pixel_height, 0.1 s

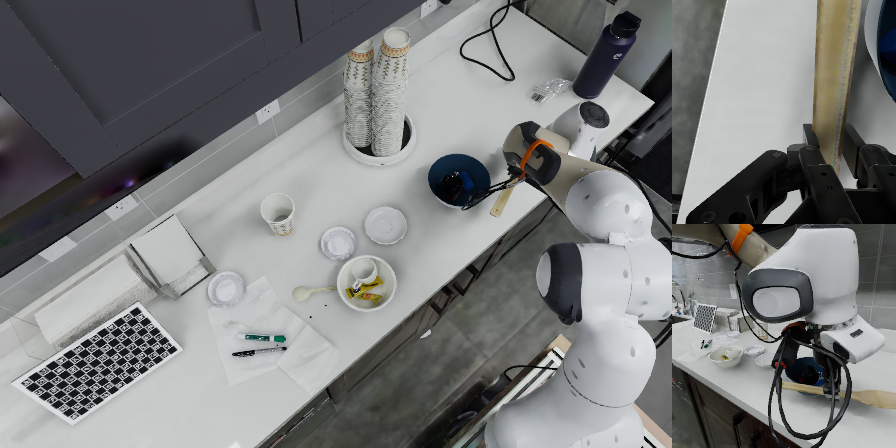R 444 1148 701, -16 97 18, -83 -23 51, 23. Camera 1241, -4 90 44, 100 5 0

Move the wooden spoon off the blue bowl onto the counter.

R516172053499494501478
